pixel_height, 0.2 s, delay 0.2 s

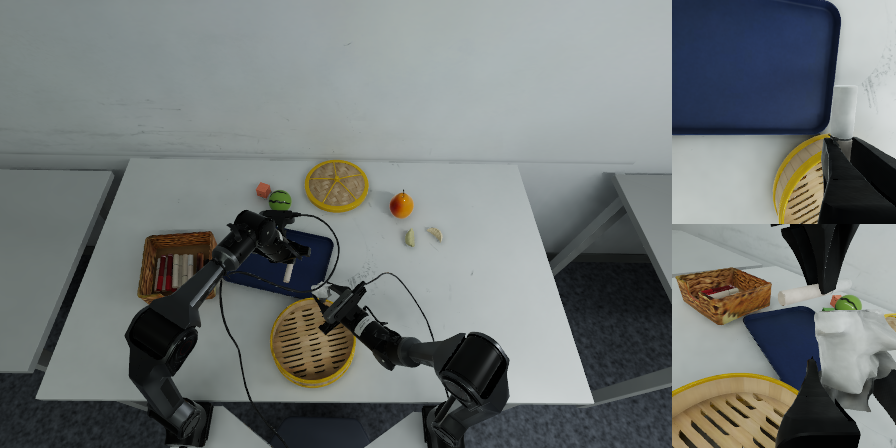R -17 899 377, -68 25 69, 69 -12 72, 42. L -102 868 455, 23 96 18, 97 -21 -16, 14. Camera 1045, 1 84 54, 100 -2 0

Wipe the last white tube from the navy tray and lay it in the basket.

R306299138501492502496 L277264215501501489486
